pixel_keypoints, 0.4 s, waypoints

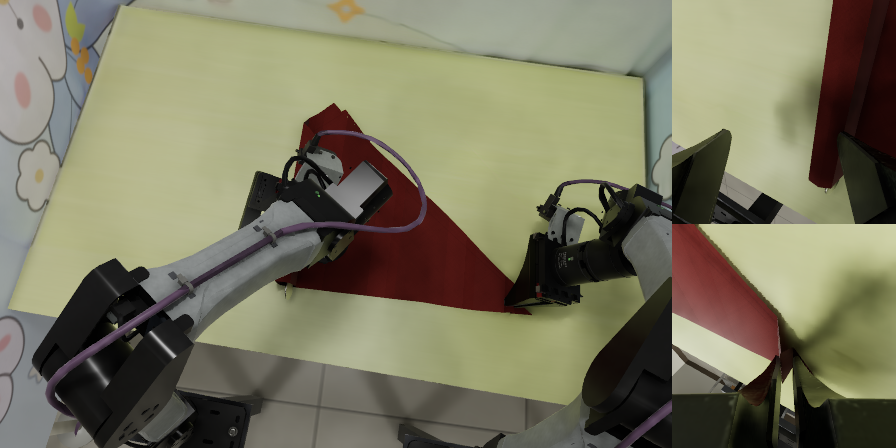R 283 117 789, -47 24 85, 87 27 40, 9. L -98 14 765, -40 -20 89, 86 25 44, 87. Camera 802, 0 -31 -95

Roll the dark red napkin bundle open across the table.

R747595497678608503687612497 L454543503460531503396504504
